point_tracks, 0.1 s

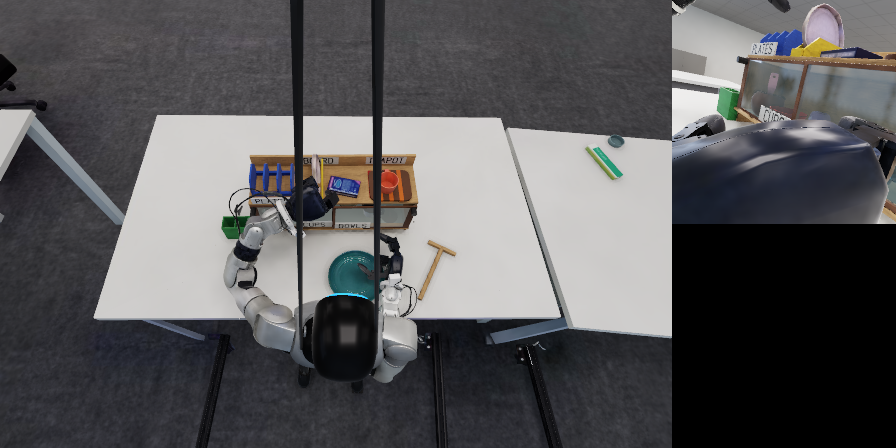R 101 75 1029, -82 -57 3, 56 -81 18, 94, tips -24 27 117, -28 136 118, -53 46 56. L -49 -77 916, 14 -40 91, 98 -10 -20, 41, tips 10 60 124, 15 116 123, 51 52 62. Camera 1049, 2 -46 -89
0: (403.4, 272.2, 1.026)
1: (359.5, 265.2, 1.019)
2: (380.3, 233.7, 1.039)
3: (-0.024, 0.027, 0.117)
4: (-0.028, 0.136, 0.118)
5: (-0.053, 0.046, 0.056)
10: (307.7, 211.7, 0.807)
11: (328.7, 193.7, 0.910)
12: (306.4, 196.5, 0.922)
13: (0.010, 0.060, 0.124)
14: (0.015, 0.116, 0.123)
15: (0.051, 0.052, 0.062)

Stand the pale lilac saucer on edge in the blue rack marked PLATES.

10: (309.6, 205.4, 0.809)
11: (324.9, 183.6, 0.910)
12: (303.2, 184.8, 0.914)
13: (0.010, 0.059, 0.124)
14: (0.015, 0.117, 0.123)
